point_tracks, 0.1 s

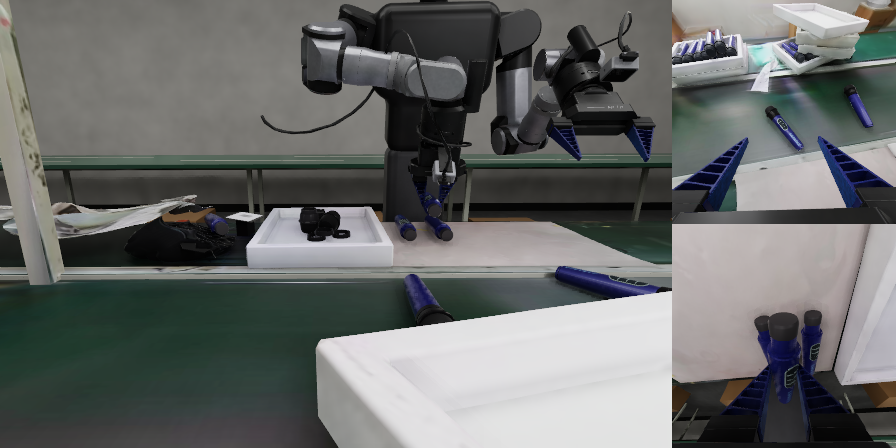R 229 -50 849, 4 88 48, -99 -2 12, 35. L 476 -119 610, -12 78 -61, -99 -4 14, 103. Camera 262, 0 -97 -26
0: (436.1, 154.8, 0.791)
1: (443.1, 203.5, 0.846)
2: (419.5, 203.1, 0.852)
10: (590.0, 113.7, 0.684)
11: (573.3, 154.3, 0.619)
12: (651.9, 155.5, 0.602)

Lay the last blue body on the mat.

0: (448.2, 155.0, 0.802)
1: (449.3, 202.5, 0.859)
2: (440.8, 202.9, 0.861)
